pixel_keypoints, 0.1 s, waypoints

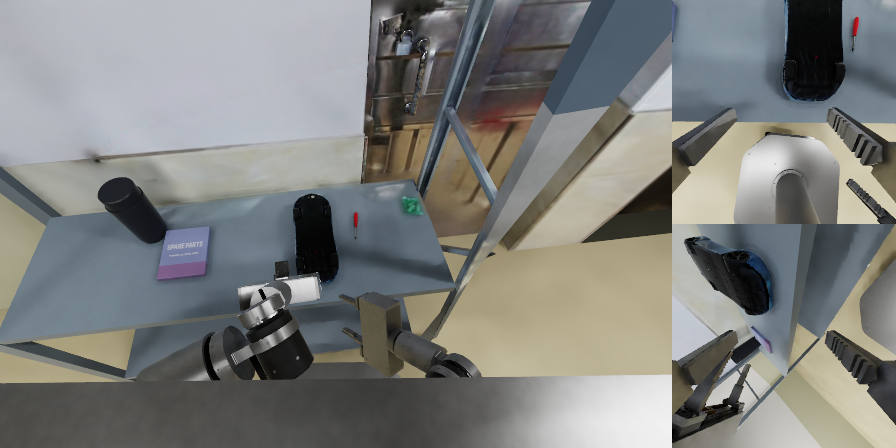R 23 209 738, -61 -10 78, 10 97 20, 78. L -104 135 730, -1 6 100, 99 -15 1, 78. Base. Camera 828, -1 -55 -83

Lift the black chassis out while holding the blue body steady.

R547664500508606500512663500 L446600501474583500434593501 B510499499
